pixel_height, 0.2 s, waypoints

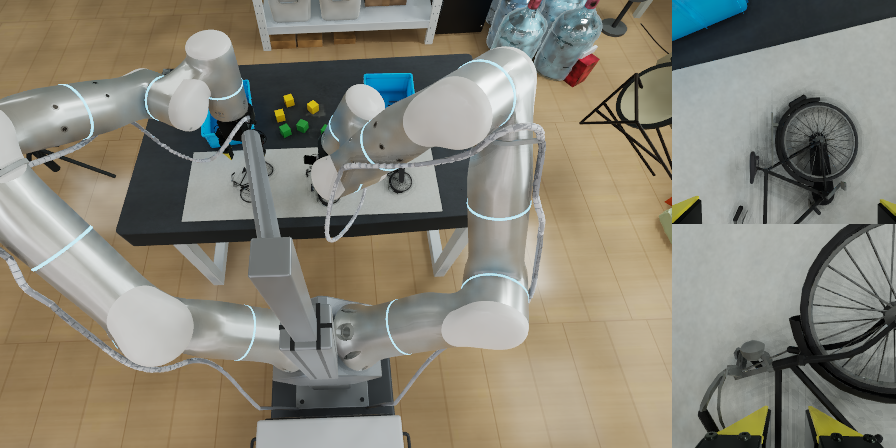R -82 967 656, -41 90 13, 91 40 13, 14. L -291 897 686, 0 100 1, 98 0 -21, 84. Camera 1000, -2 89 45, 100 2 0

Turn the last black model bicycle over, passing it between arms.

R319175052500500500502 L253160065500501500501
